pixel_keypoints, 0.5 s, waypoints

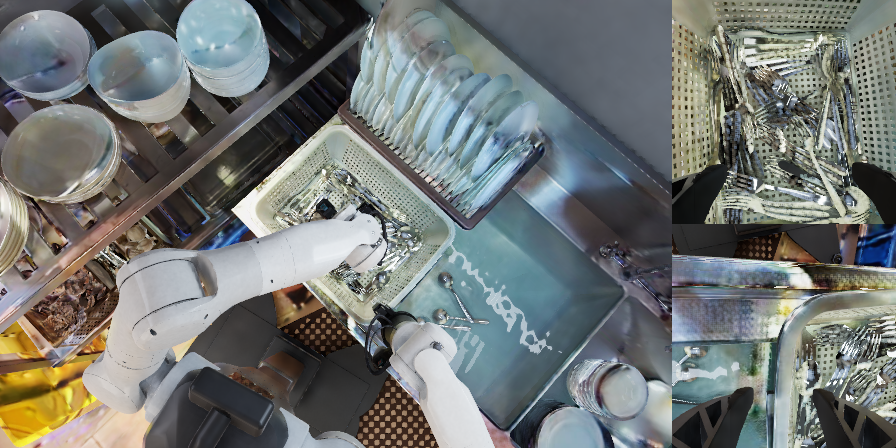R 128 213 1020, -11 -3 99, -70 -71 -10, 41. L 20 13 1009, -3 -7 100, 73 -69 -3, 81. Camera 1367, 0 -21 -98

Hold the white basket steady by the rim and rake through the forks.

R570661500566656500546625500 L527513495542483494507530497
